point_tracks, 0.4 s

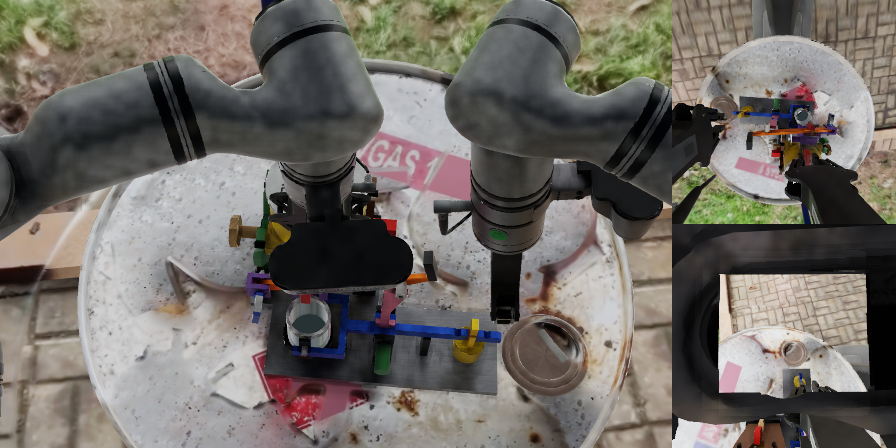R 156 73 770, 15 51 84, -9 86 -51, 18. L -14 2 783, 1 27 96, -100 -2 1, 21. Camera 846, 0 -51 -86
0: (506.6, 237.4, 0.668)
1: (502.5, 283.1, 0.779)
2: (502.9, 320.2, 0.760)
10: (318.1, 186.4, 0.668)
11: (300.2, 225.6, 0.784)
12: (342.9, 226.3, 0.783)

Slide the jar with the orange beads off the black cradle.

0: (506.6, 237.5, 0.668)
1: (502.7, 280.4, 0.781)
2: (503.1, 323.0, 0.758)
10: (309.9, 171.4, 0.628)
11: (278.0, 205.7, 0.747)
12: (356.6, 216.1, 0.743)
